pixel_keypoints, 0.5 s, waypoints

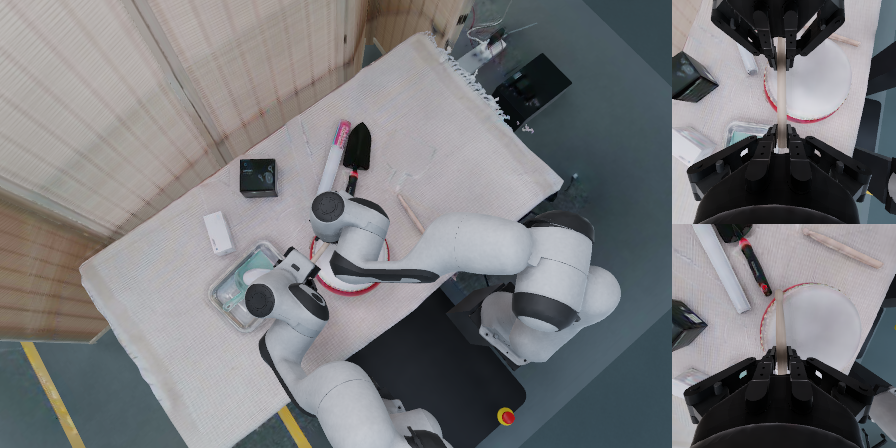R -13 37 1319, 1 23 97, 77 62 -15, 16. L -89 134 1286, 20 -7 98, 79 61 -12, 14. Camera 1484, 0 -21 -98

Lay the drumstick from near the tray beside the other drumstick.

R496505499494515498500522500 L453586492475585490458564494
